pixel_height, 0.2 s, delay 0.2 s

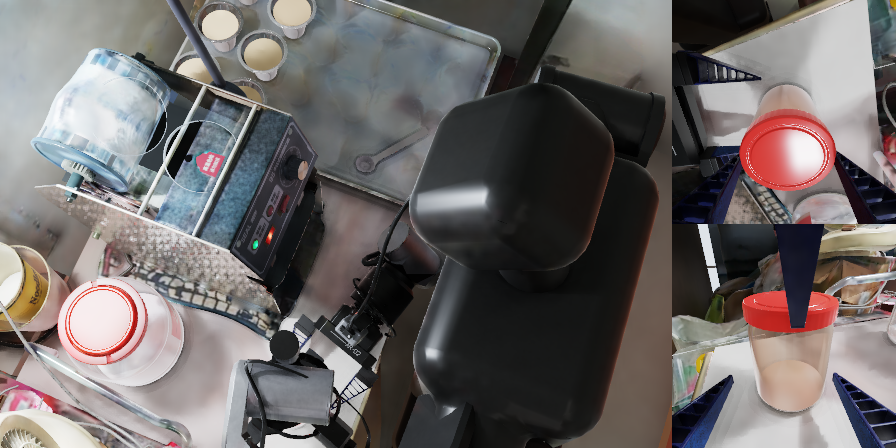R -47 1176 84, -63 7 -77, -77 0 63, 102. L -78 1108 61, -1 100 0, -63 -1 -78, 89. Camera 1221, 0 95 30, 100 0 0

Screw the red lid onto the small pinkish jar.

R307388042499499499501 L291396113500500500460
